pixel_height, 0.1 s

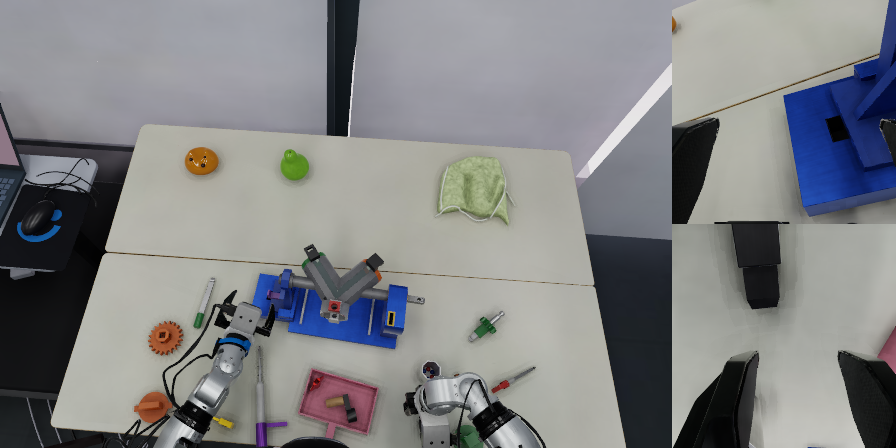R 168 1049 132, -10 99 -3, -99 -10 -7, 41. L -179 1029 354, 18 34 92, 92 27 -28, 81. Camera 1109, 0 88 47, 100 0 0

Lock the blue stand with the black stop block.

R427420052489492488499 L252301080500499501501
